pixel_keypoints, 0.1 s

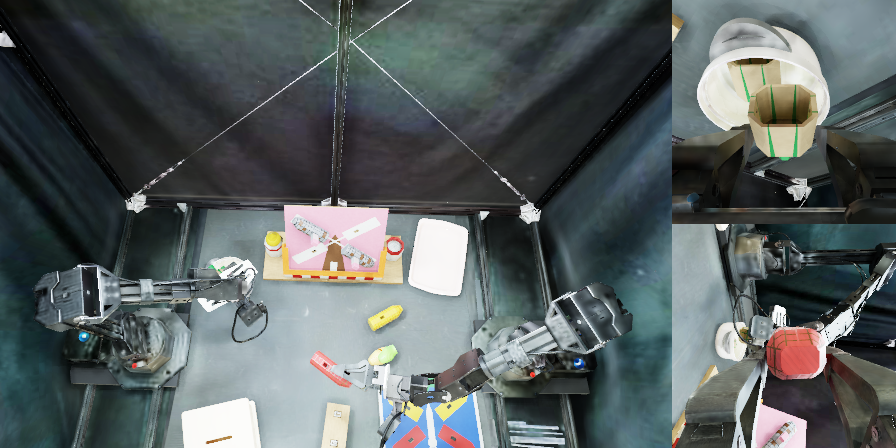R 3 308 969, -98 -7 19, -14 -42 -90, 38. L -298 145 1203, -33 5 94, -73 61 -29, 46. Camera 1244, 3 -43 -90

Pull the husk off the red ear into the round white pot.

R558730502502720484500718519 L392588503383588507389579497
